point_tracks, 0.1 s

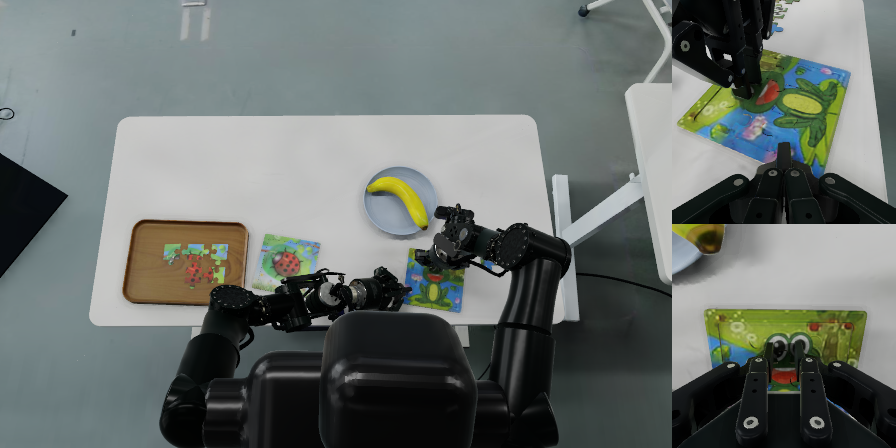R 258 109 1318, 0 32 95, 99 15 -5, 24. L 177 167 1294, 79 1 62, 23 92 -31, 0. Camera 1296, 0 -32 -95
0: (445.8, 253.8, 1.204)
1: (427.9, 264.9, 1.319)
2: (444.8, 267.5, 1.317)
10: (370.9, 293.4, 1.219)
11: (407.4, 293.8, 1.290)
12: (405.2, 286.2, 1.297)

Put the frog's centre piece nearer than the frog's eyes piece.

0: (445.8, 253.8, 1.204)
1: (427.9, 265.0, 1.319)
2: (444.7, 267.5, 1.317)
10: (368.0, 293.9, 1.226)
11: (403.6, 294.4, 1.299)
12: (401.4, 286.9, 1.306)
